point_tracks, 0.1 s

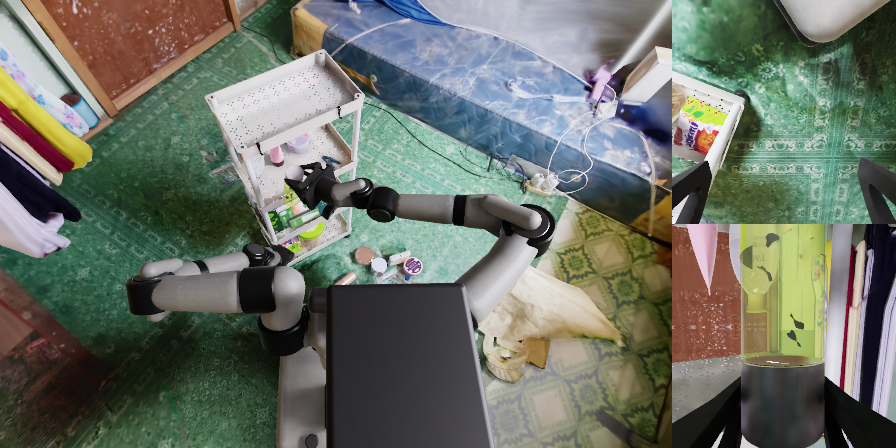R -105 -121 905, -79 -39 48, -58 73 -37, 43. L -198 158 1196, -3 45 89, -55 74 -39, 89. Camera 1494, 0 -46 -89
0: (331.6, 192.2, 0.848)
1: (301.8, 167.1, 0.917)
2: (286.0, 184.4, 0.894)
10: (271.4, 258.7, 1.088)
11: (265.6, 285.2, 1.174)
12: (286.1, 259.1, 1.217)

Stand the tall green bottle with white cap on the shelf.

0: (322.4, 184.5, 0.863)
1: (288.7, 165.9, 0.925)
2: (283.7, 171.1, 0.918)
10: (271.4, 258.7, 1.088)
11: (265.7, 285.2, 1.174)
12: (286.1, 259.1, 1.217)
